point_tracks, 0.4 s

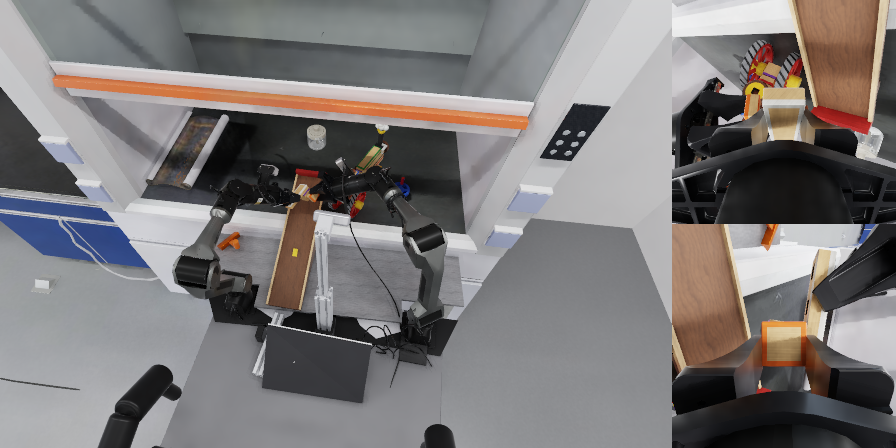R -64 -98 1202, -84 16 52, -52 -51 -69, 31. L -139 -87 1194, 68 0 73, -72 -18 67, 31. Camera 1108, 1 -58 -82
0: (348.0, 186.4, 1.141)
1: (320.6, 198.4, 1.220)
2: (312.0, 189.6, 1.185)
10: (262.5, 195.0, 1.106)
11: (288.1, 196.1, 1.211)
12: (298.2, 198.2, 1.177)

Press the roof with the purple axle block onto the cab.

0: (348.4, 185.6, 1.143)
1: (319.7, 196.2, 1.217)
2: (313.8, 189.9, 1.193)
10: (262.8, 195.1, 1.105)
11: (290.0, 196.6, 1.205)
12: (297.1, 198.1, 1.181)
